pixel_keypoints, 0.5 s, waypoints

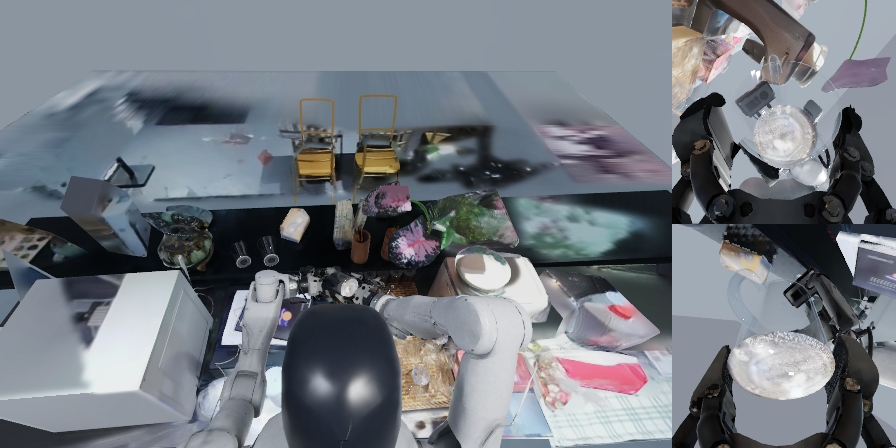R 33 210 1026, -61 -21 76, -54 82 -21, 82. L 11 204 1057, 98 -4 21, 2 -97 -26, 87. Camera 1196, -1 -68 -73

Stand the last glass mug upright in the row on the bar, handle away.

R535613498519569500501615496 L469590500503575507503597495
